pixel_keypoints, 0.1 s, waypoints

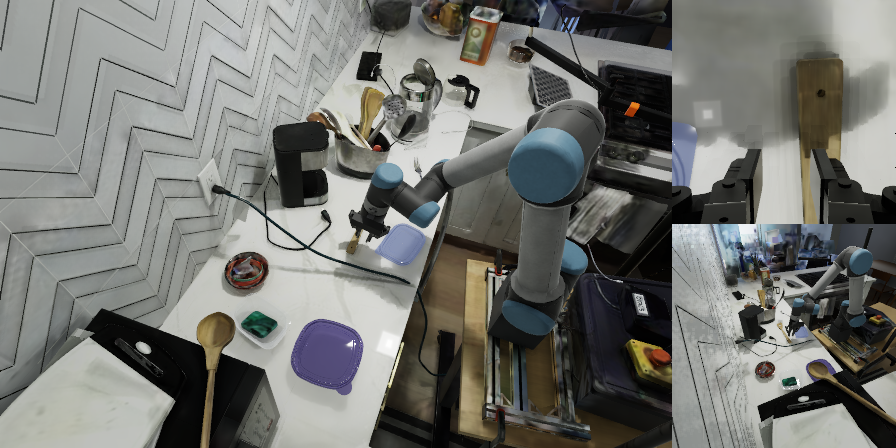R 88 35 1315, -17 56 81, -91 -41 10, 25. Camera 1093, 1 -63 -78

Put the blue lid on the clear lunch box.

R544476502543516500530507503
